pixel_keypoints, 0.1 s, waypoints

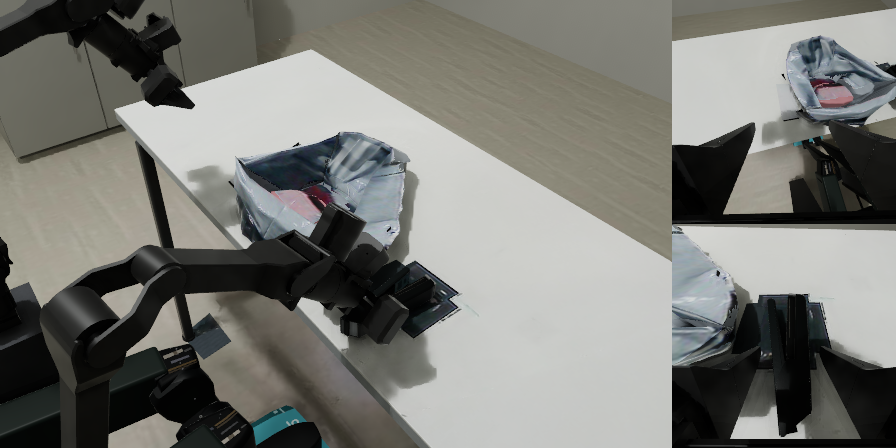R 65 117 954, 57 26 78, 61 50 -61, 68. L -277 -235 1101, 59 43 69, 41 57 -71, 86. Camera 742, 0 -77 -64

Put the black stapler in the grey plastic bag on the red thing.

R499592505524588506563640503 L293243499354324500340286500
